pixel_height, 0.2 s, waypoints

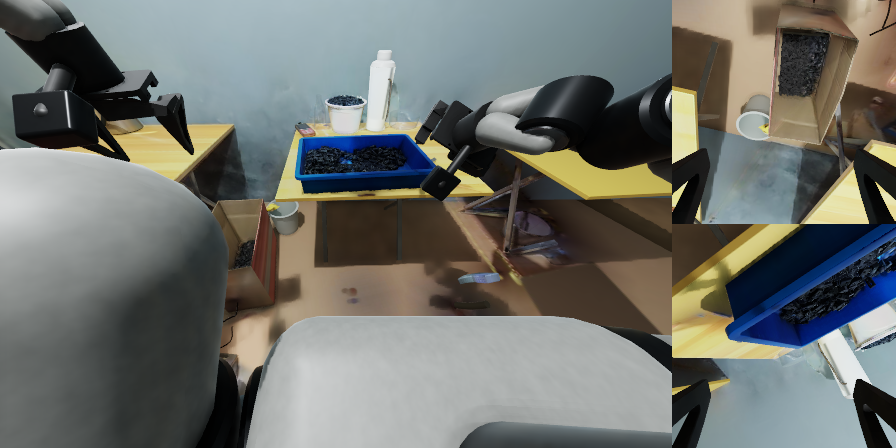R 211 170 380, -1 63 78, -86 -40 31, 89. L -280 127 285, -2 98 18, -96 3 -29, 89. Base. Camera 806, 0 71 70, 100 0 0

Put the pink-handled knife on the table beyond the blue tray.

R439151636500500500501 L156151679500500500499 B510499497
